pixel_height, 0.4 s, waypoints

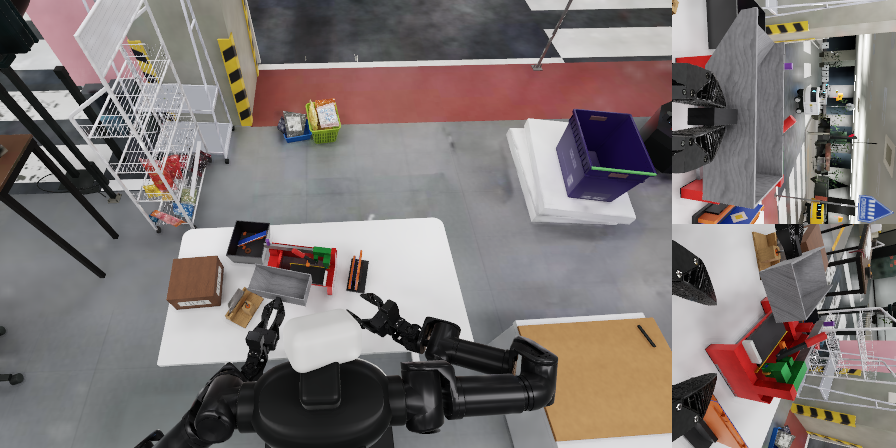R 64 1234 470, -66 42 62, 68 0 73, 69. L -209 1247 476, 21 15 97, 98 -1 -21, 16. Camera 1424, 0 84 55, 100 0 0

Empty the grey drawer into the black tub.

R354303191500500500501 L292319069496500501484
